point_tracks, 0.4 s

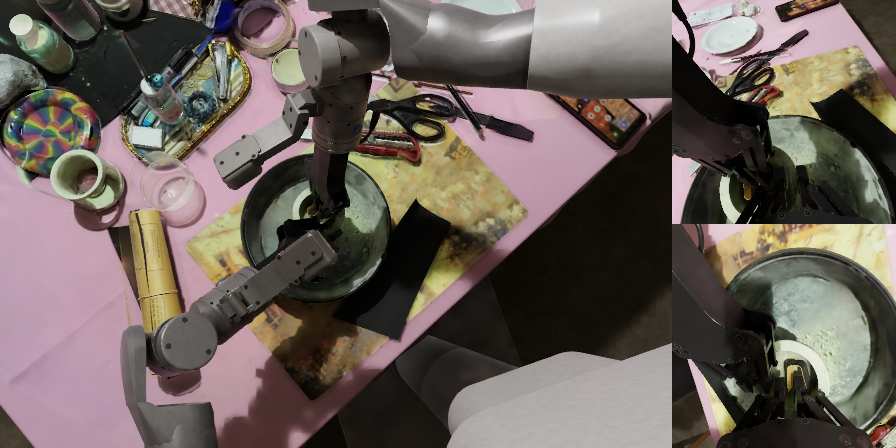R -19 -21 679, -11 58 81, -44 -76 48, 9. L -6 8 674, 63 -48 61, 58 81 3, 11. Camera 771, 1 -16 -99
0: (331.1, 148.4, 0.582)
1: (327.0, 216.6, 0.672)
2: (318.2, 201.4, 0.686)
10: (269.5, 276.7, 0.601)
11: (338.3, 238.7, 0.674)
12: (325.2, 220.4, 0.673)

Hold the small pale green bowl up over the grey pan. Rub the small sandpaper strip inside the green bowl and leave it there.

0: (338.1, 125.2, 0.541)
1: (338.8, 212.6, 0.622)
2: (316.2, 175.3, 0.654)
10: (271.7, 277.1, 0.613)
11: (336.9, 236.7, 0.686)
12: (328.6, 225.1, 0.685)
